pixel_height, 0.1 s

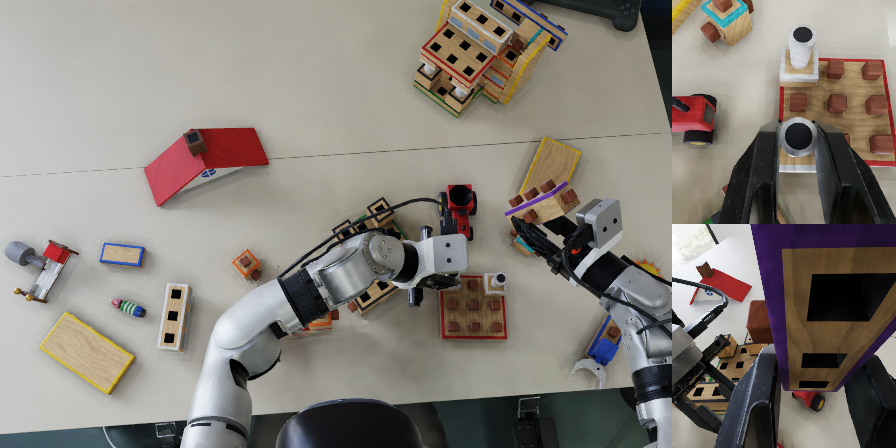R 249 776 267, -64 27 72, 77 25 59, 31. L 168 881 214, 75 67 1, 1 0 -100, 18. Camera 950, 0 95 31, 100 0 0

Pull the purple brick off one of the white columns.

R528216174500500500486 L457275071502502500486
